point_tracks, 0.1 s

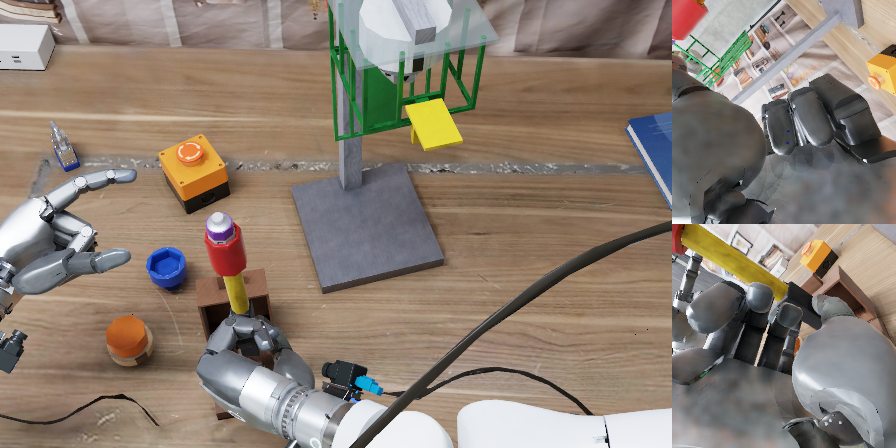R -99 112 877, -9 -67 73, 100 -4 9, 17, tips -44 -147 236, -46 -177 238, -11 -127 172, 11 -127 167, 23 -134 139. L -210 5 801, 99 2 16, -10 -74 67, 90, tips -87 114 217, -89 225 216, -32 148 127, -13 150 125, 2 166 111. Camera 892, -2 -61 -80
0: (248.0, 416.3, 0.788)
1: (230.0, 325.2, 0.875)
2: (263.7, 323.6, 0.878)
3: (-0.044, -0.147, 0.236)
4: (-0.046, -0.177, 0.238)
5: (-0.011, -0.127, 0.172)
6: (0.011, -0.127, 0.167)
7: (0.023, -0.134, 0.139)
10: (4.1, 227.0, 0.782)
11: (132.9, 190.6, 0.838)
12: (124.4, 271.0, 0.764)
13: (-0.087, 0.114, 0.217)
14: (-0.089, 0.225, 0.216)
15: (-0.032, 0.148, 0.127)
16: (-0.013, 0.150, 0.125)
17: (0.002, 0.166, 0.111)

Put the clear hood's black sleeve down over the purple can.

0: (248.1, 416.2, 0.788)
1: (237.8, 324.7, 0.876)
2: (255.9, 323.8, 0.877)
4: (-0.046, -0.176, 0.238)
10: (-11.4, 226.6, 0.795)
11: (114.7, 192.0, 0.861)
12: (109.5, 270.0, 0.785)
13: (-0.087, 0.115, 0.217)
14: (-0.089, 0.224, 0.216)
15: (-0.032, 0.148, 0.128)
